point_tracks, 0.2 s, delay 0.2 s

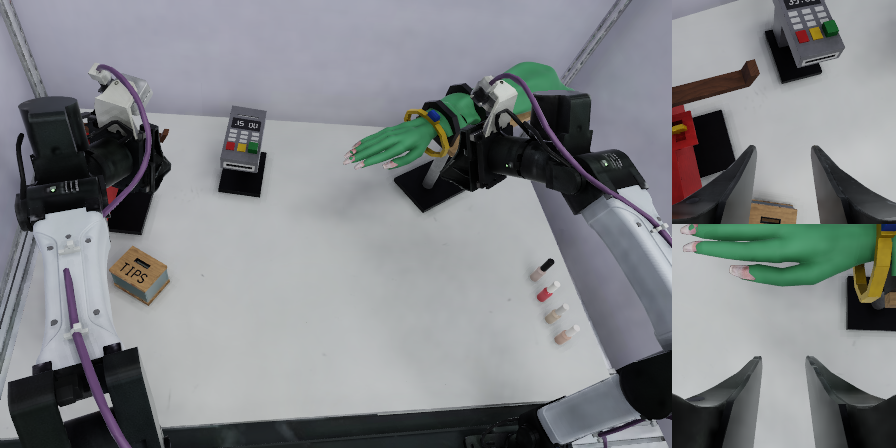R 197 -97 818, -60 -26 75, 77 -41 48, 33. L -281 -101 752, 27 -47 84, 94 31 -12, 41. Camera 859, 18 -57 -80
0: (517.5, 179.7, 0.728)
1: (443.4, 171.8, 0.806)
2: (464.2, 160.5, 0.831)
10: (100.1, 189.9, 0.651)
11: (170.7, 163.7, 0.748)
12: (134.7, 151.9, 0.756)

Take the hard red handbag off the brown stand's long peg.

0: (521.4, 209.9, 0.700)
1: (444.8, 199.6, 0.780)
2: (466.9, 187.5, 0.805)
10: (67.8, 175.5, 0.638)
11: (135.0, 158.4, 0.748)
12: (99.6, 149.9, 0.750)
